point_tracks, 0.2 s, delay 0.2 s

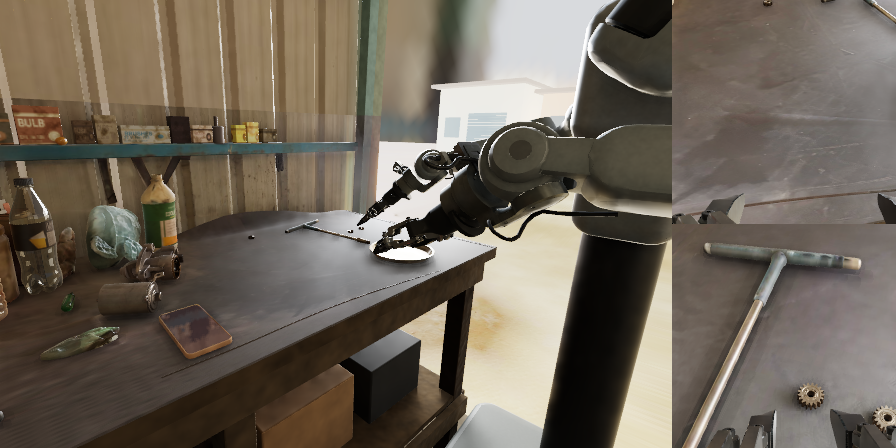R 89 -5 1234, -68 59 44, 38 -23 89, 37. L 109 45 657, -42 39 82, 86 -10 50, 89. Camera 355, 1 -97 -26
0: (386.9, 201.2, 1.181)
1: (358.8, 224.3, 1.208)
2: (364.0, 220.6, 1.259)
10: (437.5, 223.3, 0.558)
11: (417.0, 244.6, 0.684)
12: (370.9, 252.7, 0.630)

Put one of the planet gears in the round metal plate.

0: (380.5, 202.6, 1.195)
1: (353.0, 225.6, 1.223)
2: (358.6, 221.7, 1.275)
